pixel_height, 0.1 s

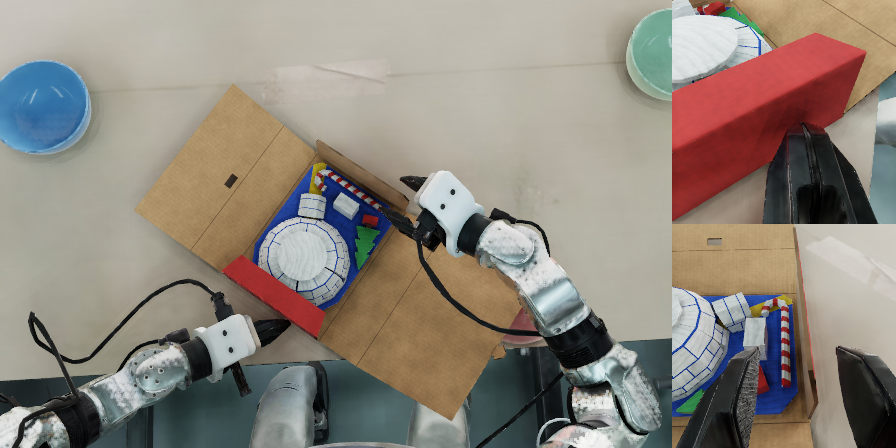R 77 744 202, -73 45 52, 59 1 81, 42. L -68 789 45, 83 43 36, 40 0 -92, 0. Camera 826, 0 98 22, 100 0 0

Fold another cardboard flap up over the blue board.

R393200082500499500499
